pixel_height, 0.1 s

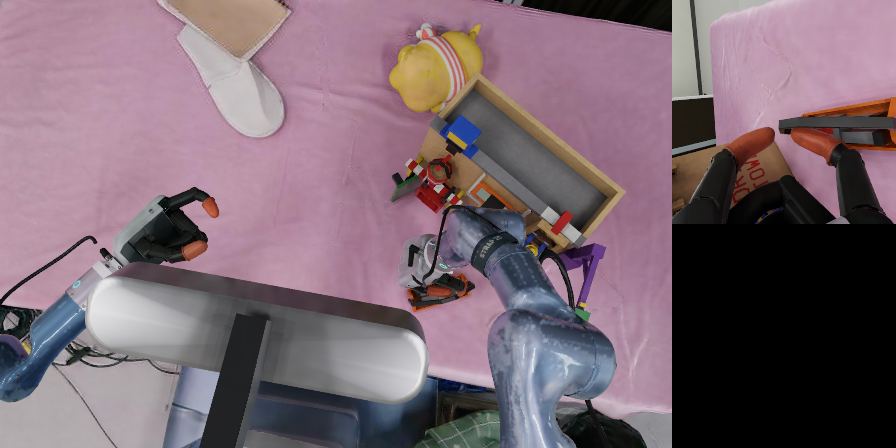R 199 1040 78, 76 62 -21, -63 78 2, 14, tips 28 106 110, 23 118 137, 4 69 73, -14 77 67, -32 79 67. L -170 800 143, 90 -42 -9, 23 30 93, 37, tips -17 91 121, -3 124 150, 7 71 81, 25 77 72, 45 80 77. Camera 1111, 0 98 18, 100 0 0

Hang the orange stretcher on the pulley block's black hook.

R446288088502498500506t500500499i500499500l500500500 L207229311500500500503t500501499i500500500r500500500
